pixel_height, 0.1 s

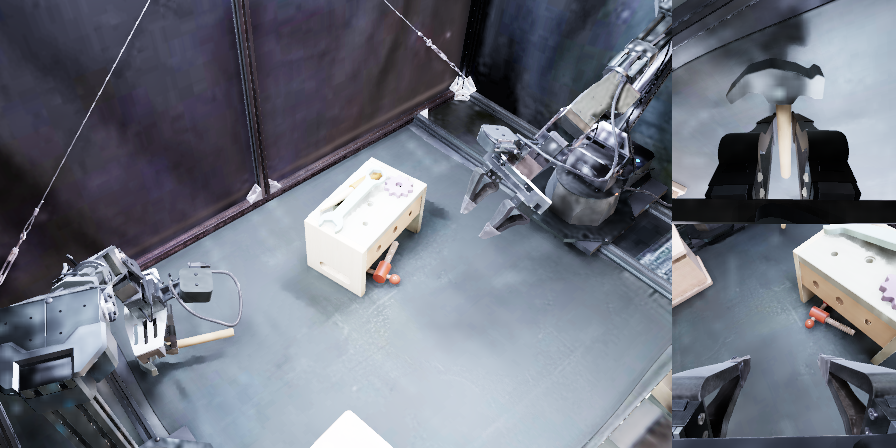R 231 747 688, -66 68 -32, -26 19 94, 63. L -266 862 520, 25 97 3, -26 3 96, 10. Camera 906, 0 74 67, 100 0 0

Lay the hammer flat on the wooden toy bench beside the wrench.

R476220160500500500500 L187314099503492500490
